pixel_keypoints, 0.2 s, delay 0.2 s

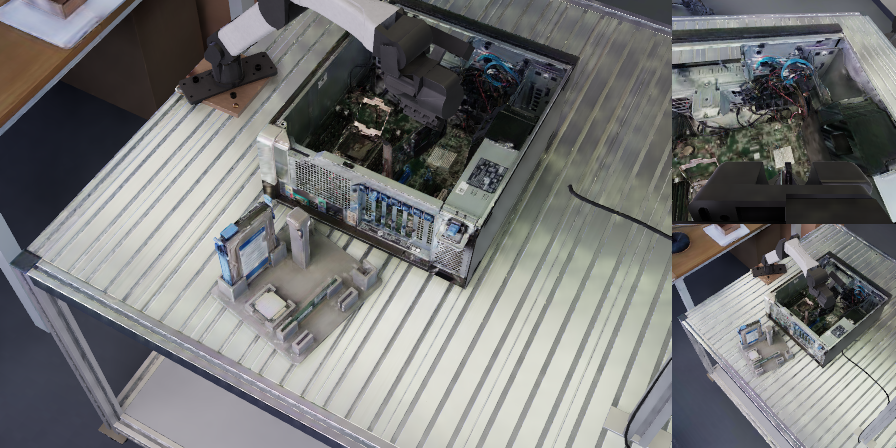R 177 -177 1479, 50 9 86, 73 49 -48, 12. Camera 1235, 0 -59 -81

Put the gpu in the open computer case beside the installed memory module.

R576362518595373517605379522
